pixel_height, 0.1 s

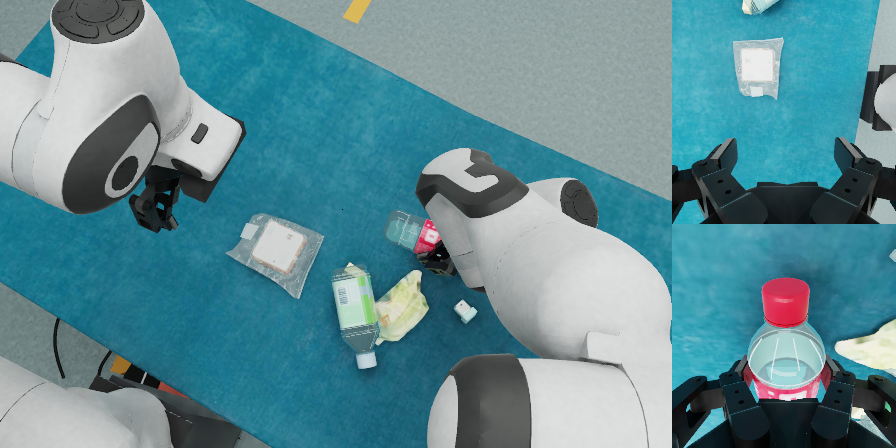R 161 987 321, -39 90 17, -40 0 -92, 58. L -186 728 299, -1 100 -5, -42 -5 -91, 85. Camera 1023, 0 94 33, 100 0 0

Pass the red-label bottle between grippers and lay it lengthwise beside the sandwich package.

R435237056499500499483
